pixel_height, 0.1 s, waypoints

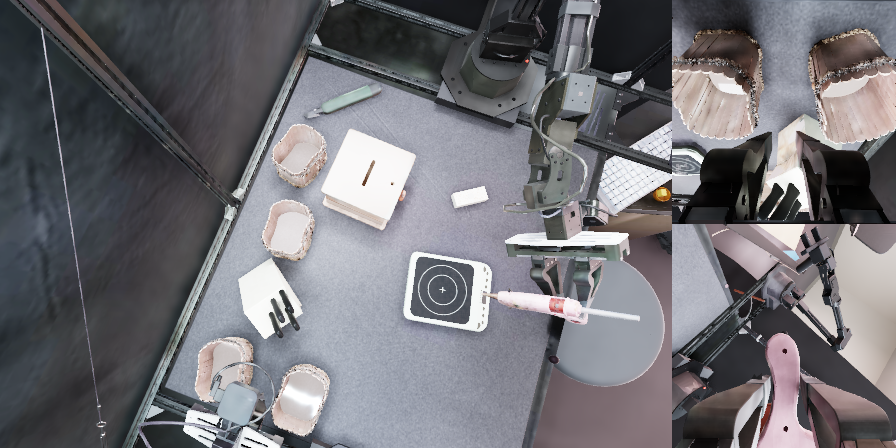R 336 608 3, 21 33 -92, 61 -78 -14, 22. L -145 783 -142, 19 87 46, -94 3 33, 21. Camera 914, 0 98 21, 100 0 0

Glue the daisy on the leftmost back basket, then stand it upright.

R571311305500500500478 L224385139490494505512
